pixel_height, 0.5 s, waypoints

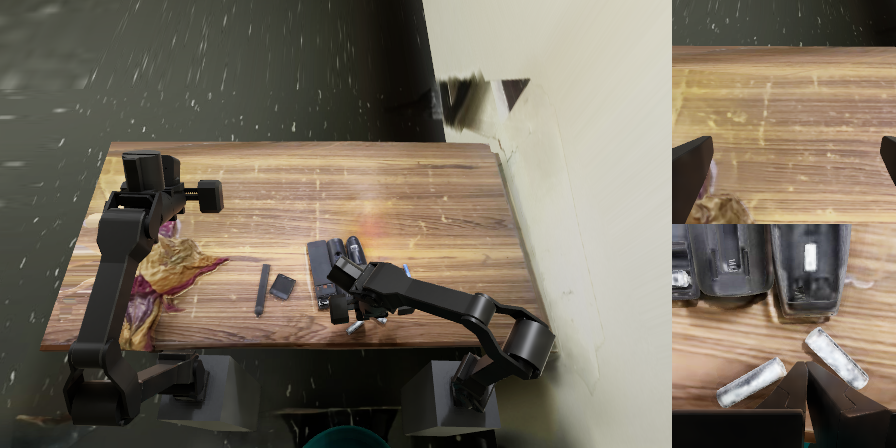R 86 919 294, -1 99 14, 99 -1 14, 0. L -308 683 483, 1 64 77, 100 -1 0, 86. Camera 972, 1 86 50, 100 -1 0

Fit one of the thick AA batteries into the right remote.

R390317053508412505500 L187188289
